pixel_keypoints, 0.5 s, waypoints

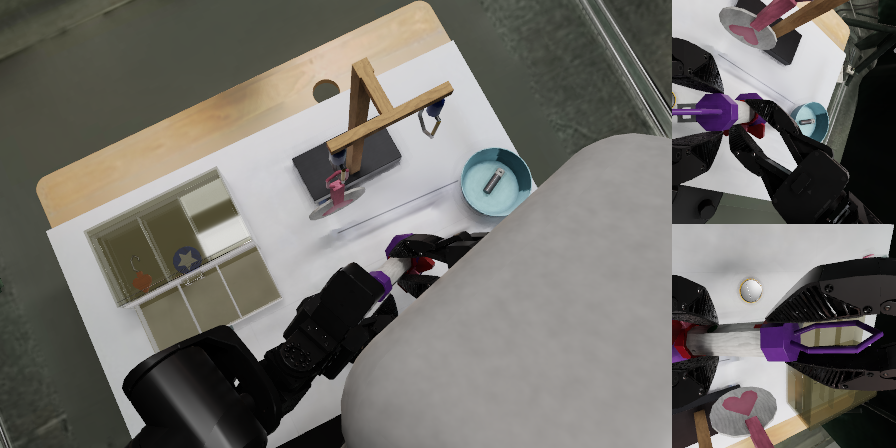R 92 61 879, -64 3 76, -26 -95 -17, 30. L 52 87 810, 46 -30 83, 75 64 -18, 38. Camera 1023, 0 -18 -98

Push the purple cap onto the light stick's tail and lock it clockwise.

R629565499564572497561553502 L496656499561625497515567502
